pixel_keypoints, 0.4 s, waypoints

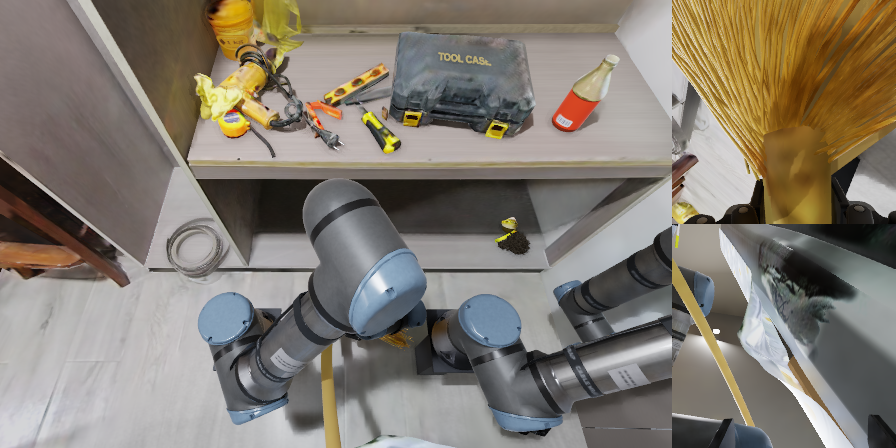R 407 436 800, -85 25 -47, 35 93 -14, 88. L -10 299 1084, -67 26 70, 43 90 8, 45. Camera 622, -1 -50 -87

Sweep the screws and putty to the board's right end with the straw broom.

R705746500666747500685817500 L522656486496664485492654488
